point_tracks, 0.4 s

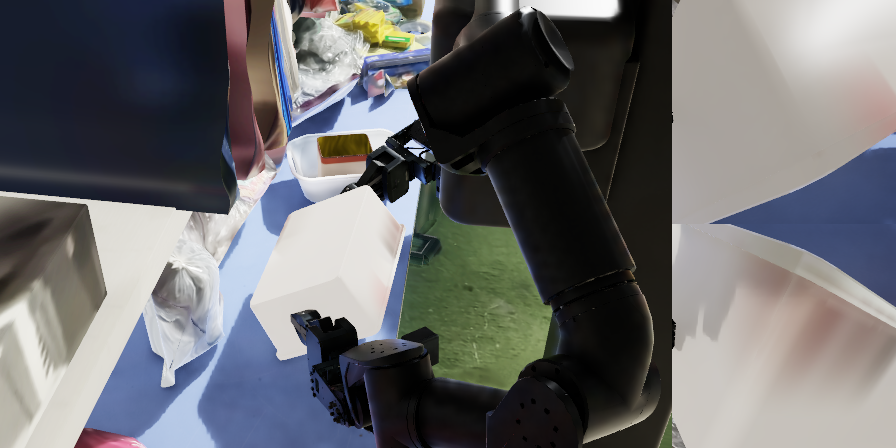R 13 -32 1417, -77 54 -34, -13 -66 -74, 0. L -47 135 1203, -43 -36 83, 4 91 42, 0. Camera 957, 0 -79 -61
0: (397.6, 167.6, 1.458)
1: (344.3, 208.8, 1.425)
2: (342.8, 200.7, 1.410)
10: (340.1, 362.1, 1.104)
11: (303.2, 326.1, 1.207)
12: (302.5, 313.9, 1.199)

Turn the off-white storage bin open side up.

0: (397.6, 159.6, 1.444)
1: (347.6, 205.8, 1.411)
2: (343.3, 196.5, 1.400)
10: (340.9, 350.0, 1.096)
11: (309.3, 318.1, 1.205)
12: (304.3, 307.1, 1.196)
